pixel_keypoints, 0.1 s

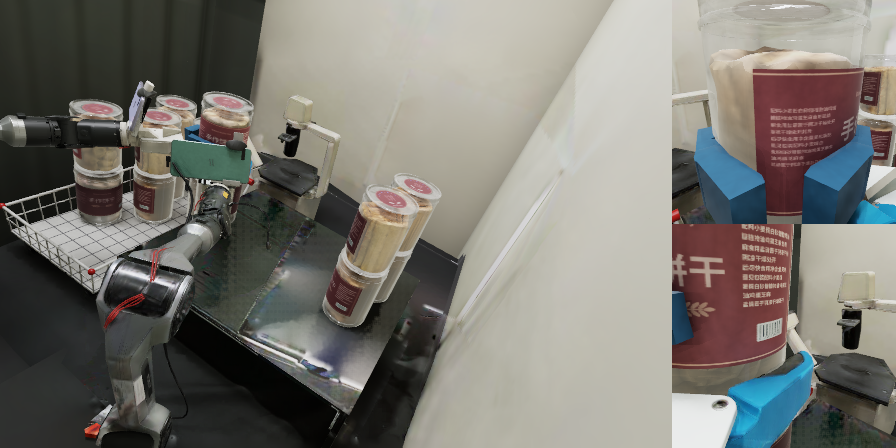R -288 -158 948, -19 -59 78, 94 13 33, 106. L -284 -201 909, 92 -6 39, 35 59 -73, 111. Camera 800, 29 -81 -51

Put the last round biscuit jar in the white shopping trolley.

R384441499364398502408410495 L327374500384389509380362489
